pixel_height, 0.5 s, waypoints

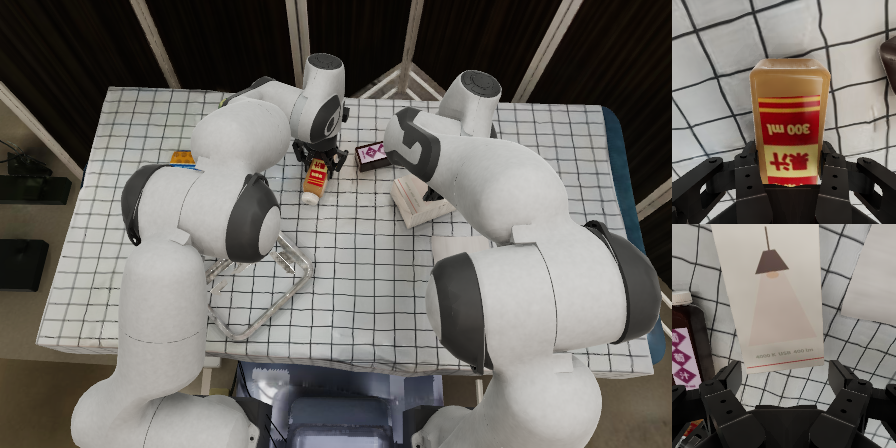R 185 985 520, -15 99 -3, 26 1 -97, 76. L -49 1099 610, -7 97 -21, 96 1 -29, 43. Camera 1133, -1 92 39, 100 1 0

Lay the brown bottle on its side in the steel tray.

R423182144499496499501 L319171035503500499460
